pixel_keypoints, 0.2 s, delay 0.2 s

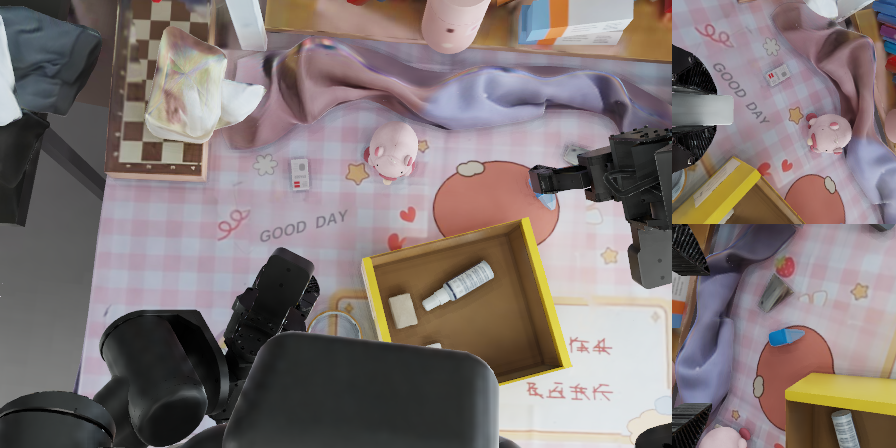R 315 -80 1088, -8 -14 99, -96 26 -4, 105. L -57 72 1107, 21 -38 90, 89 45 -2, 26. Camera 1263, 0 -16 -99

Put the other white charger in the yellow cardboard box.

R777419500784391500697426500 L477654489517608490496584490
